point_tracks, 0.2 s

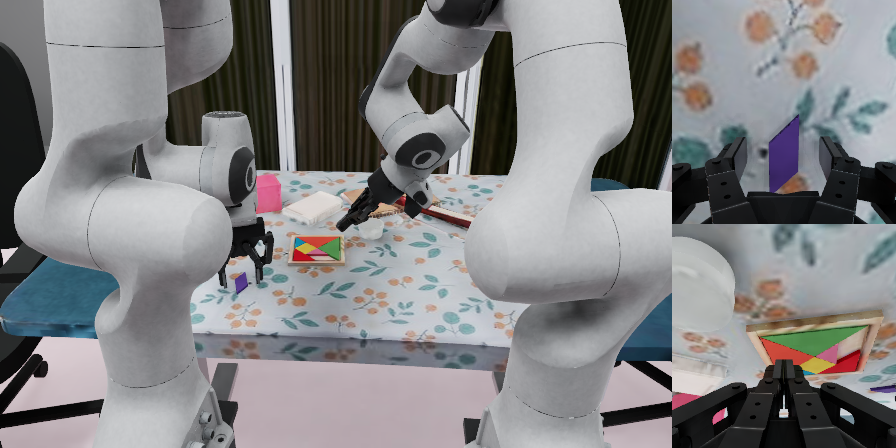R 20 -2 1227, -66 60 46, -17 47 -87, 1. L -186 105 1109, 0 88 48, -97 12 -21, 55. Camera 643, -1 -88 -48
0: (383.7, 188.0, 1.172)
1: (345.8, 220.6, 1.236)
2: (344.2, 225.2, 1.218)
10: (235.5, 223.8, 1.052)
11: (221.6, 280.5, 1.101)
12: (260.1, 275.1, 1.117)

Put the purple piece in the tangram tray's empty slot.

0: (383.7, 188.0, 1.172)
1: (345.8, 220.7, 1.236)
2: (344.3, 225.0, 1.218)
10: (235.4, 224.0, 1.051)
11: (231.9, 279.2, 1.105)
12: (249.9, 276.7, 1.112)
